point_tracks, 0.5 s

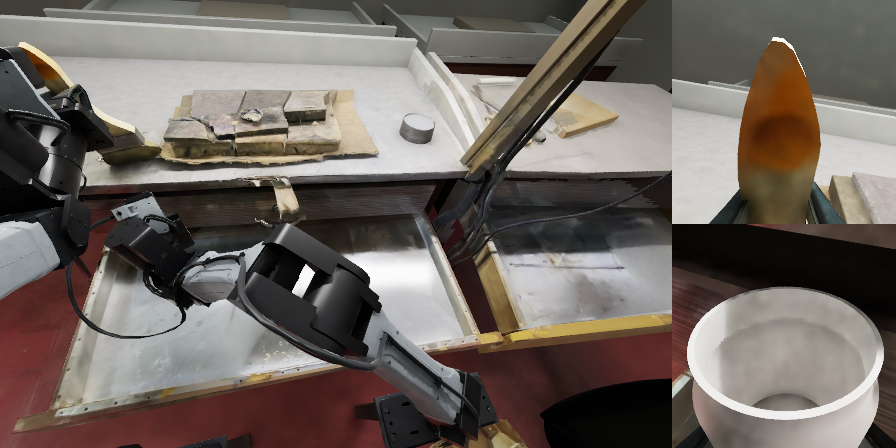R -386 -1 565, -61 -46 65, 79 -44 43, 54. L -395 -190 395, -29 -85 44, 96 -26 13, 25. Camera 629, 10 -57 -81
0: (164.6, 253.8, 0.487)
1: (134.3, 231.7, 0.549)
2: (171.9, 216.2, 0.581)
10: (54.0, 155.1, 0.342)
11: (85.3, 92.5, 0.398)
12: (52.0, 98.5, 0.392)

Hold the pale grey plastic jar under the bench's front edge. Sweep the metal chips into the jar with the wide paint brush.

0: (164.6, 253.7, 0.487)
1: (145.1, 227.3, 0.558)
2: (162.0, 220.3, 0.572)
10: (53.9, 171.1, 0.333)
11: (77.9, 108.2, 0.390)
12: (63.0, 111.0, 0.387)
